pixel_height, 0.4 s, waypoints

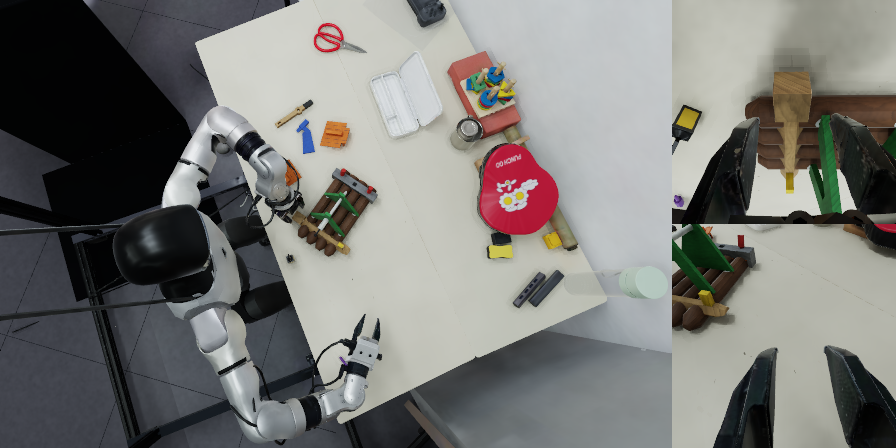R 83 920 -63, 29 37 88, 95 0 -31, 29. L -108 977 214, 22 97 -14, 57 -1 82, 45. Camera 1040, 0 98 19, 100 0 0

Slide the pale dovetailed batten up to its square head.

R370321121500500500501 L297215050500500500501
